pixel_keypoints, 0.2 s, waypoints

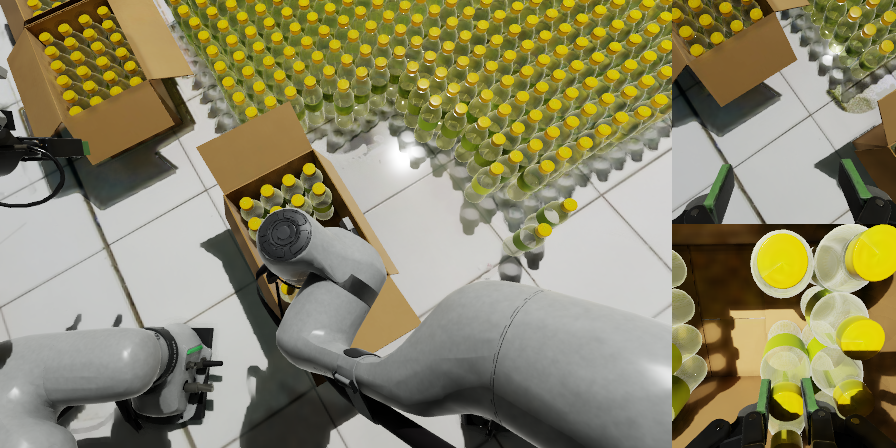R -51 109 764, 3 28 96, 49 83 -26, 30. L -467 -127 607, 3 -21 98, 100 -1 -4, 91. Camera 929, -4 -28 -96

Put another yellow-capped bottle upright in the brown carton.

R470563503470558505484597500
